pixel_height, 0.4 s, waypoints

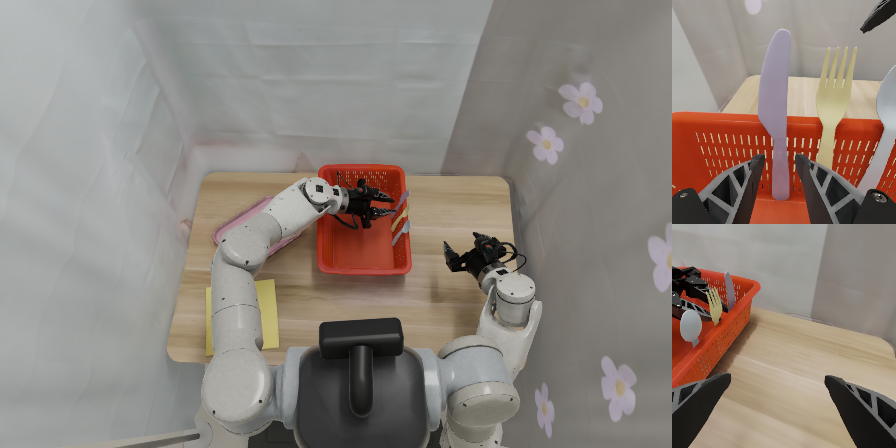R 320 1072 407, -25 56 79, 95 -1 30, 82. L 147 1143 547, 90 44 8, 8 2 -100, 27. Camera 1228, -1 92 39, 100 1 0

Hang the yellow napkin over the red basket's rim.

L366210120520501545501
